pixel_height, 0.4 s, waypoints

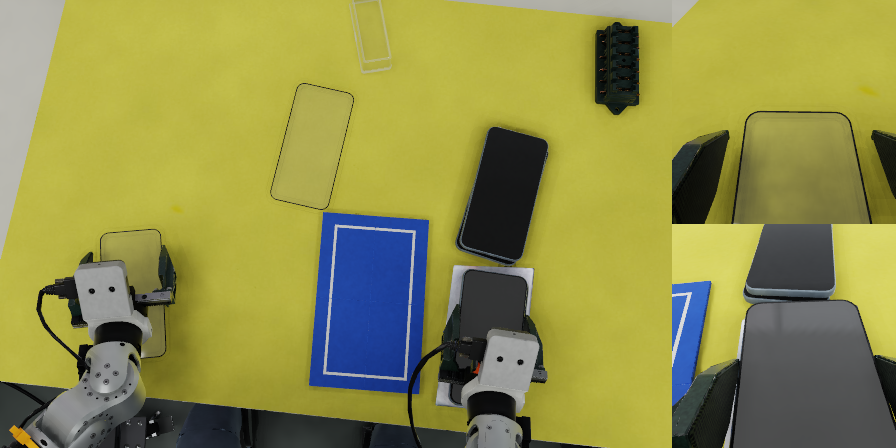R 173 943 82, 12 48 87, 99 3 -15, 73. L -237 950 153, -8 49 87, 100 0 10, 79. Camera 976, 0 98 20, 100 0 0

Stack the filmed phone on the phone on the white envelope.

R495321030499501499487 L126257026500500500501
